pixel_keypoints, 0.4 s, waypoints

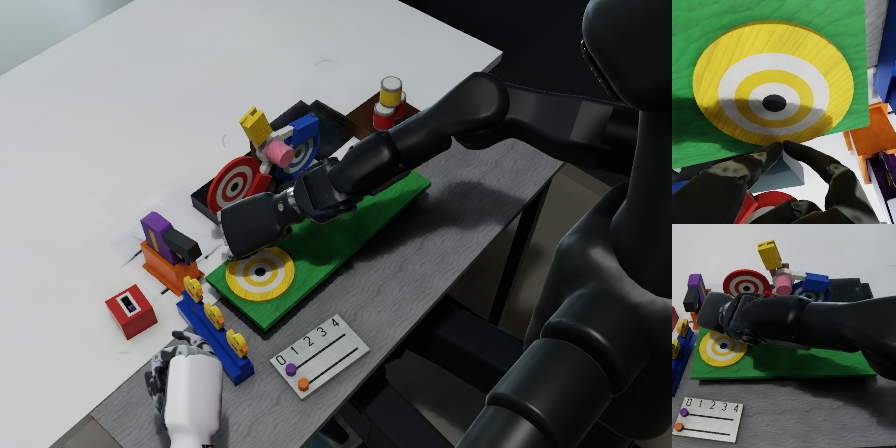R -141 51 1185, -19 27 94, -90 33 -28, 0, tips 12 106 164, 14 128 181, -2 93 119, -22 96 123, -41 100 123. L -222 171 940, -58 -23 78, 52 -84 14, 50, tips 30 97 167, 32 168 174, 30 105 106, 50 108 102, 68 113 99. Camera 1036, 0 -62 -78

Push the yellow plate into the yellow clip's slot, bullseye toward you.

R421524499420549499408555499i500500500 L370753500346660501314735500t500501500i500499500
